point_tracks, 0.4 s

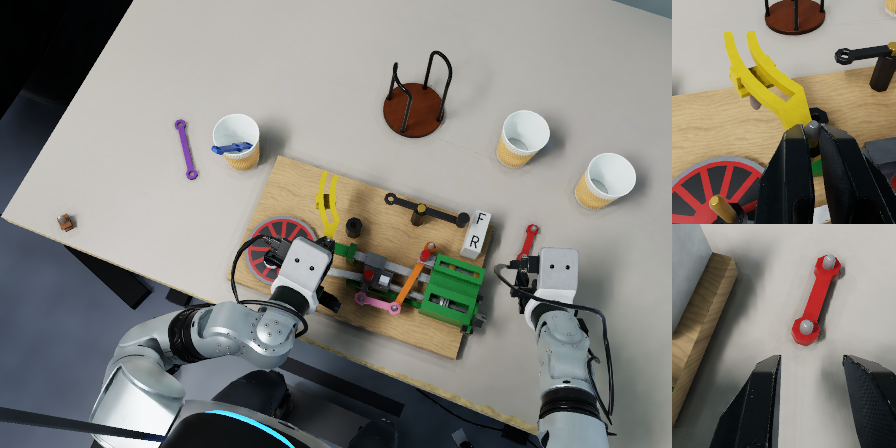R 289 72 924, 5 -48 88, 100 5 -3, 28. L -13 28 856, 41 -64 65, 88 46 -10, 7. Camera 944, 0 -33 -94
0: (552.9, 323.0, 0.818)
1: (515.6, 272.0, 0.924)
2: (548.4, 273.7, 0.923)
10: (286.0, 308.9, 0.778)
11: (335.3, 249.4, 0.854)
12: (317.7, 240.0, 0.857)

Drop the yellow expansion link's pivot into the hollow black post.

0: (552.8, 323.2, 0.818)
1: (515.5, 272.1, 0.924)
2: (548.2, 273.8, 0.923)
10: (308.8, 325.6, 0.797)
11: (359.6, 264.9, 0.866)
12: (347.2, 257.7, 0.869)
